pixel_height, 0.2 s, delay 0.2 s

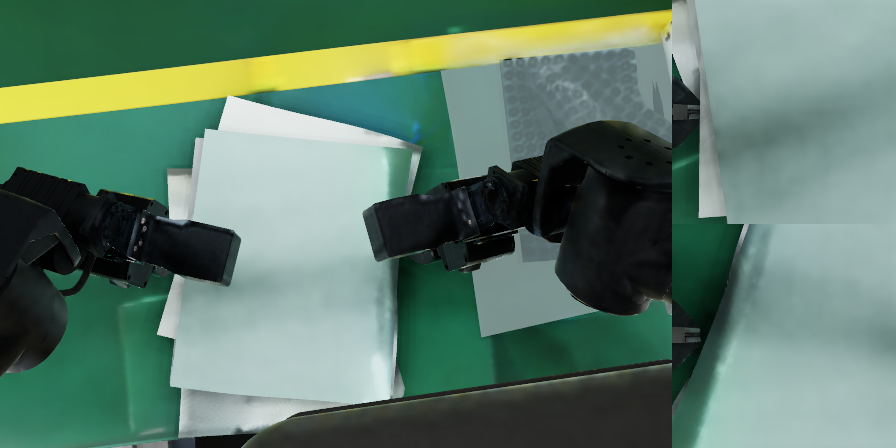R 90 867 126, -37 92 -9, -25 0 97, 0. L -180 861 114, 19 98 -4, -25 1 -97, 0. Camera 896, 0 99 17, 100 0 0

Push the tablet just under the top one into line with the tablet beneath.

R408247030500500500500 L176254036500500500500
